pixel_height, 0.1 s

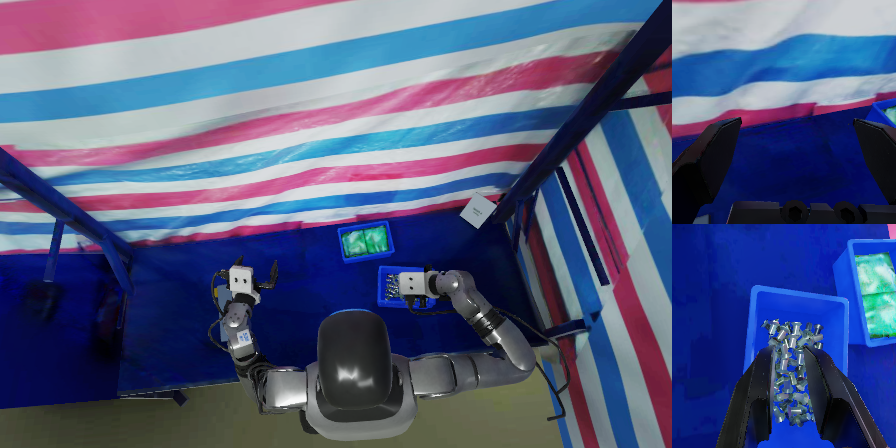R 158 1028 238, -58 81 12, -1 -15 99, 20. L -205 976 293, 16 31 94, 99 -6 -15, 82. Camera 1153, -1 93 37, 100 1 0

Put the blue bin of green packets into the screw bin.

R396279116496497493501
